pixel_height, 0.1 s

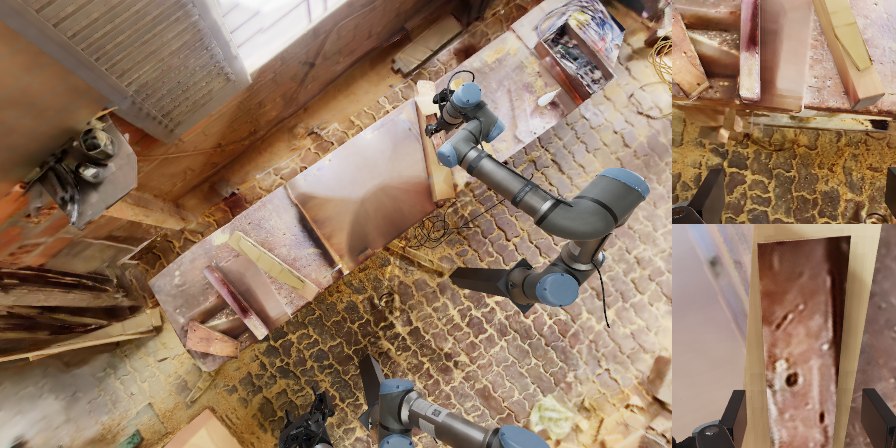R 409 1264 511, 0 100 0, 97 0 25, 65. L -94 945 -370, -32 87 37, 76 0 65, 87. Camera 1370, 0 99 12, 100 0 0

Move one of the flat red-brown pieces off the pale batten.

R437135092500500500499
